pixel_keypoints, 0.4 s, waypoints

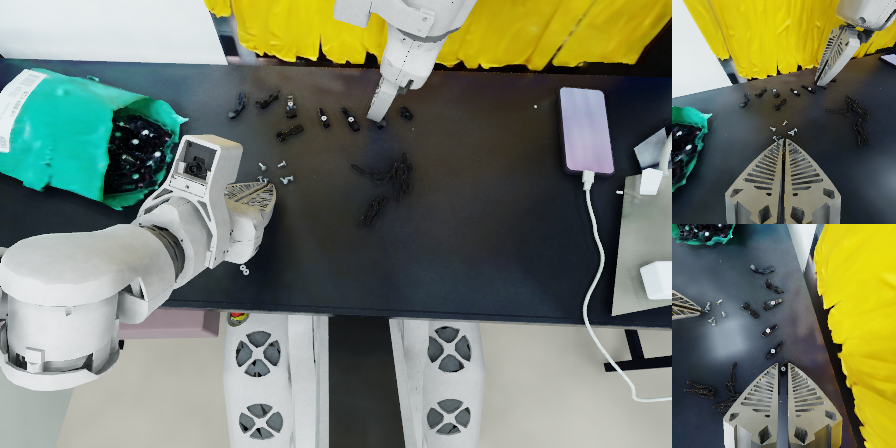R 61 -171 633, -17 32 93, 30 -89 36, 14. L -98 -44 590, 23 -29 93, 94 33 -13, 2. Camera 549, -1 -37 -93

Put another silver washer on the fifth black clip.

R598227442559327453564302451 L386482479435451484423445483
